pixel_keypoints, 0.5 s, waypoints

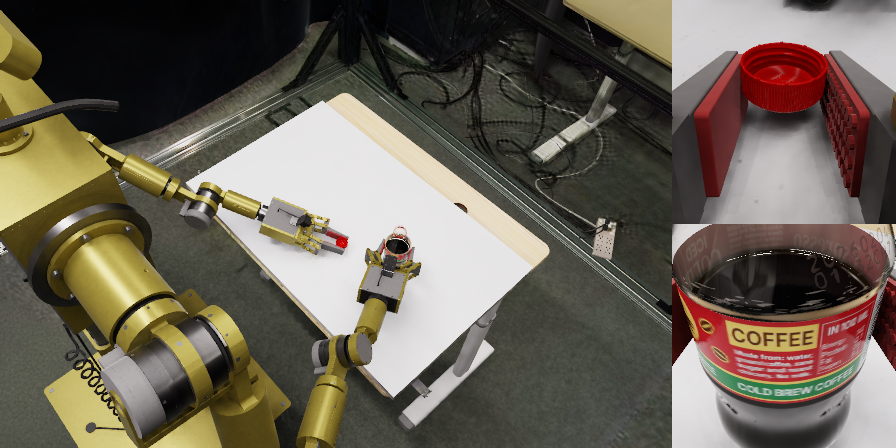R 146 58 1418, 29 -52 80, 95 26 -17, 62. L 10 50 1504, 93 37 8, -26 78 -57, 29. Camera 1263, 1 -59 -81

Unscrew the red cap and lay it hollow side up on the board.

R550584503547533503577545503 L460504502503541503506521500
